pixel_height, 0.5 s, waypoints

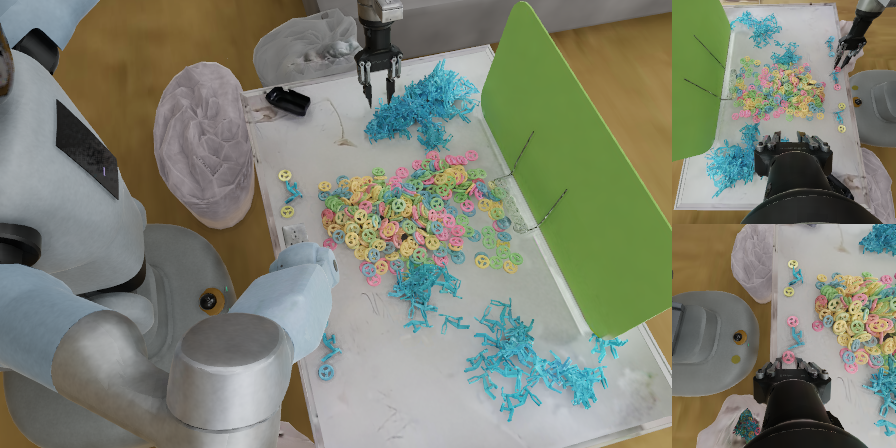R -68 992 375, -7 96 29, 97 0 23, 29. L 92 830 724, 8 95 -29, -97 1 -24, 37. Camera 1005, 0 89 46, 100 0 0

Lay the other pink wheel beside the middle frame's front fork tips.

R304286013500501499512 L380102176501501500501
